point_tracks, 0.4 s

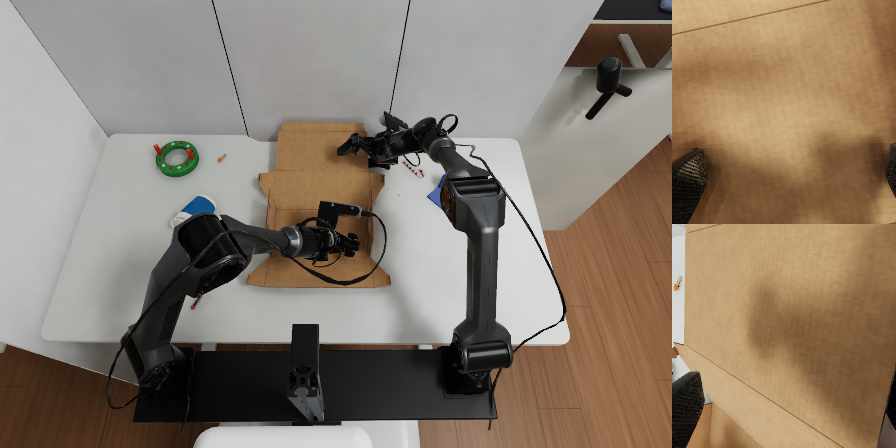R 51 -177 1074, -72 12 68, 69 21 69, 99. L -20 38 1017, 9 1 100, 98 18 -9, 99. Camera 933, 1 -48 -88
0: (392.5, 145.8, 0.992)
1: (340.1, 149.5, 1.033)
2: (369.7, 164.3, 1.115)
10: (322.1, 240.7, 0.898)
11: (351.2, 243.3, 1.012)
12: (305.0, 234.7, 1.023)

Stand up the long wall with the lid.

0: (384.0, 148.1, 0.998)
1: (332.2, 151.3, 1.039)
2: (362.4, 165.3, 1.122)
10: (322.4, 244.4, 0.917)
11: (350.9, 247.0, 1.031)
12: (305.0, 238.4, 1.041)
